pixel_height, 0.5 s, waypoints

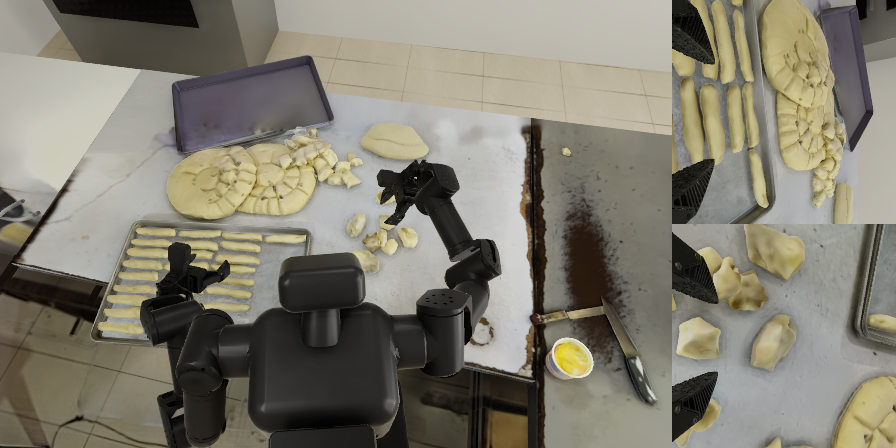R 132 1192 750, -44 90 -2, -11 -3 99, 74. L -403 1105 552, 17 60 79, 98 1 -22, 95. Camera 1274, -2 86 51, 100 3 0

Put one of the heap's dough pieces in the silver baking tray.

R394214071498496487499
